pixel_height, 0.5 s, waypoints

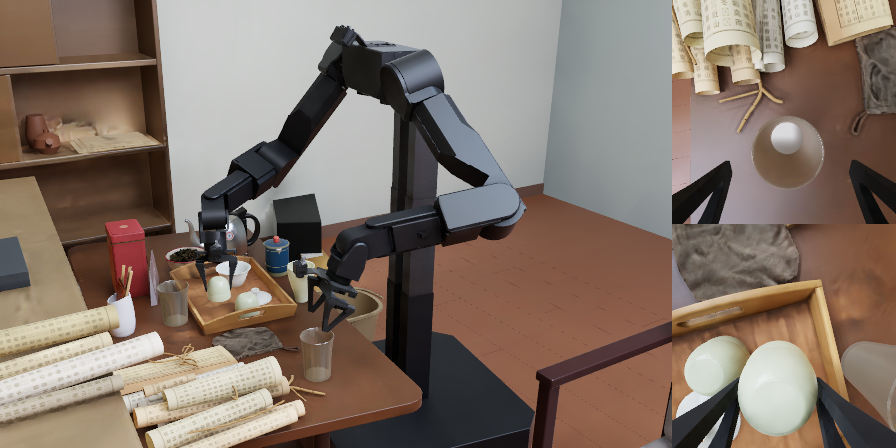R -296 748 1597, 7 94 -33, -98 0 -18, 56. L -35 697 1334, -42 90 -15, -34 -1 94, 91. Base. Camera 838, 0 34 94, 100 0 0

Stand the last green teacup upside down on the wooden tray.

R218291076500500500487 L320319136500500500501 B500500500
